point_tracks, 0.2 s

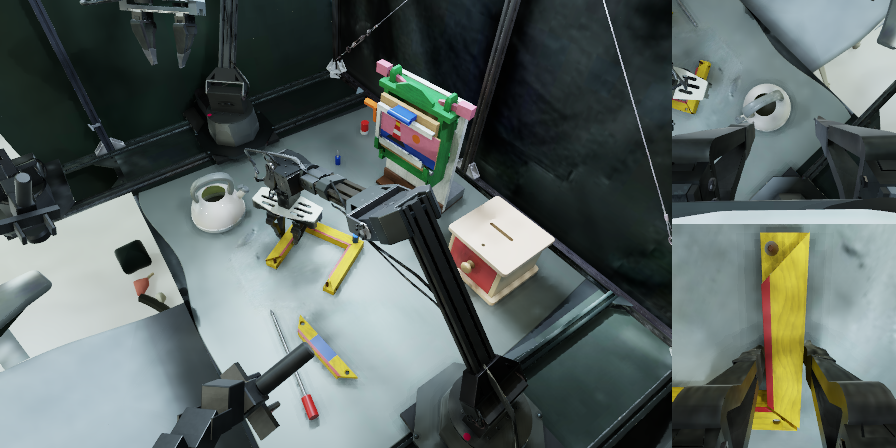R -105 32 1002, 1 65 76, -89 -34 30, 26. L -318 -310 840, -8 93 36, -98 -15 14, 48. Camera 794, -1 -65 -76
0: (284.3, 201.7, 0.911)
1: (298.2, 241.9, 0.995)
2: (280.8, 234.9, 1.009)
10: (164.2, -10.7, 0.796)
11: (151.3, 58.7, 0.844)
12: (184.4, 62.0, 0.835)

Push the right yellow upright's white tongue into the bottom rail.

0: (285.8, 202.9, 0.911)
1: (294.7, 241.4, 0.998)
2: (287.1, 238.3, 1.004)
10: (164.1, -10.7, 0.796)
11: (151.4, 58.7, 0.844)
12: (184.4, 62.0, 0.835)
